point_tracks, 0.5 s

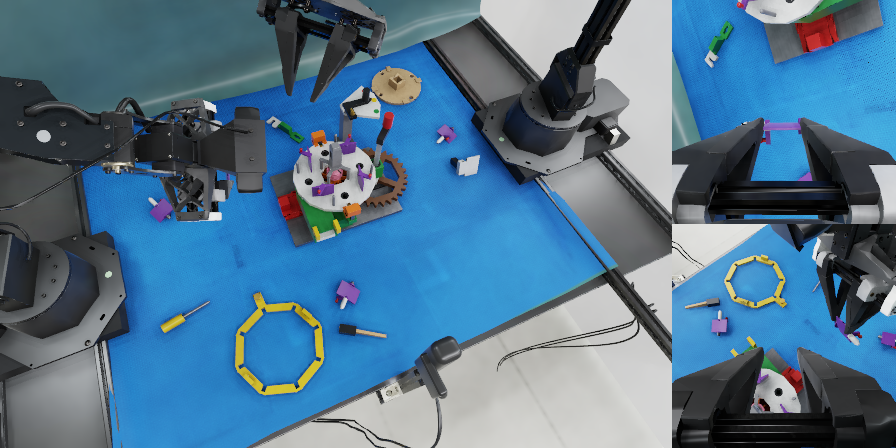R -41 -174 476, -32 92 24, -93 -35 9, 26. L -160 -79 556, 23 -1 97, 4 100 0, 27. Camera 646, 2 -46 -89
0: (333.9, -16.1, 0.448)
1: (320.5, 91.5, 0.474)
2: (286.8, 79.9, 0.478)
10: (174.9, 156.8, 0.439)
11: (228.0, 186.1, 0.556)
12: (226.6, 154.1, 0.556)

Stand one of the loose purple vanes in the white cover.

0: (319.1, -0.9, 0.446)
1: (307.1, 105.5, 0.466)
2: (272.2, 94.1, 0.468)
10: (174.8, 159.3, 0.406)
11: (244.5, 170.0, 0.516)
12: (245.9, 155.3, 0.512)
